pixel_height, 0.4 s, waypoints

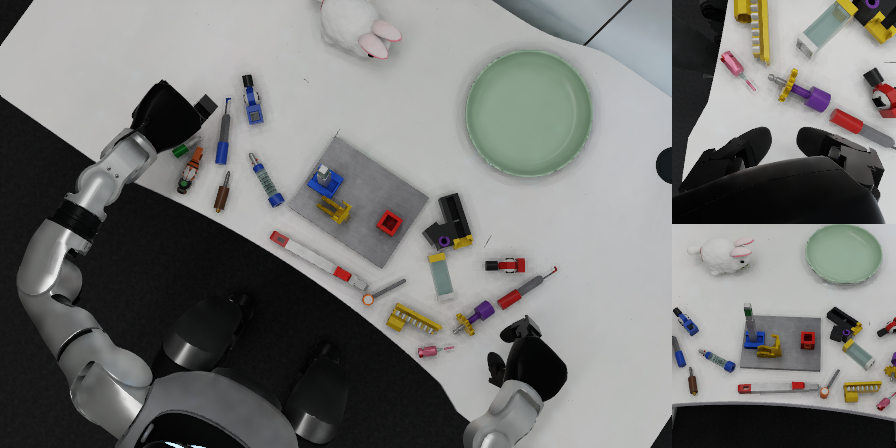R 245 1323 -88, -29 94 18, 51 -1 86, 21, tips -10 61 133, -11 91 131, -47 33 64. L -230 1309 247, -4 98 17, 84 -6 55, 31, tips 6 62 125, 8 100 132, 44 39 55. Camera 1392, 0 100 7, 100 0 0

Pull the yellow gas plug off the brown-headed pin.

R502348069500500500498t500500500i500500500 L205166062496564506506t500501500i500500500
